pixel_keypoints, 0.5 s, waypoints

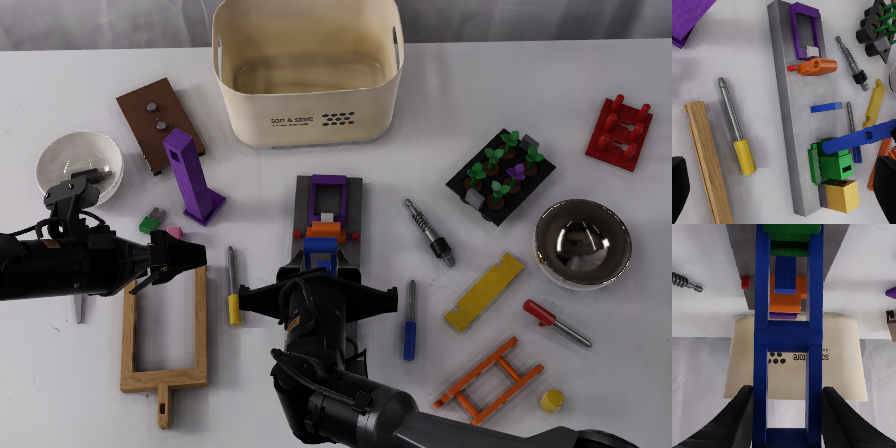R -17 45 894, 2 -47 88, -100 -1 1, 36. L -192 41 898, 65 -1 76, 75 -15 -64, 100. Camera 968, 0 -45 -89

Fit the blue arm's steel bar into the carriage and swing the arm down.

R485561540509522548465521547 L233563500364545500299564500
